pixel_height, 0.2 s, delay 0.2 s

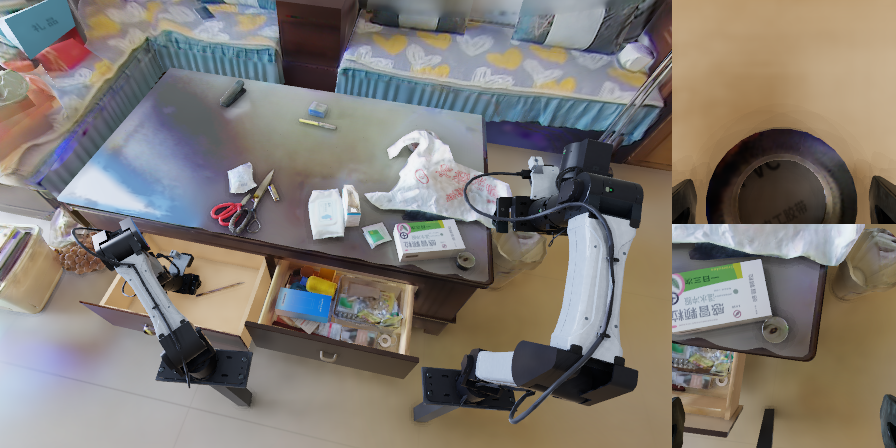R 393 588 418, 4 88 47, 100 -2 -5, 98. L -499 1178 549, 10 89 44, 98 -1 -19, 84. Camera 1217, 2 82 57, 100 -3 0

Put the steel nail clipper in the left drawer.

R520221630 L180284096498504498500
